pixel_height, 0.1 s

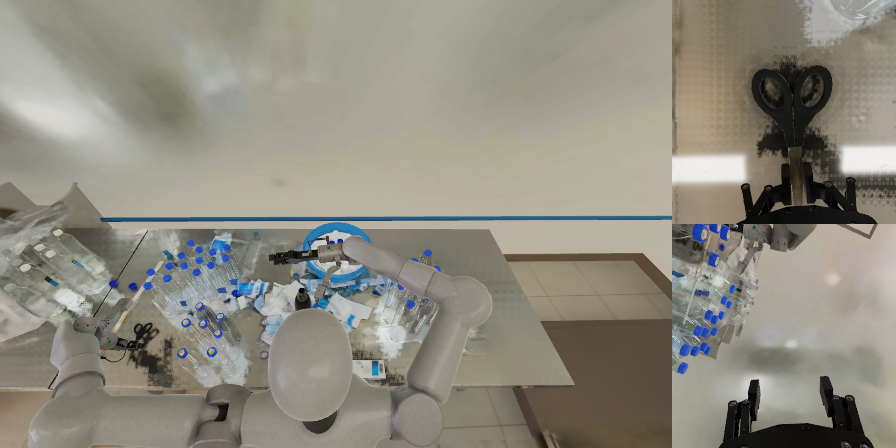R -177 718 523, -99 9 -10, -4 -91 -41, 56. L -739 1080 374, -1 98 19, 100 0 7, 12. Camera 1115, 1 72 69, 100 -2 0

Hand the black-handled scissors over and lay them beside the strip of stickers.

R277260397 L135349021500500500488
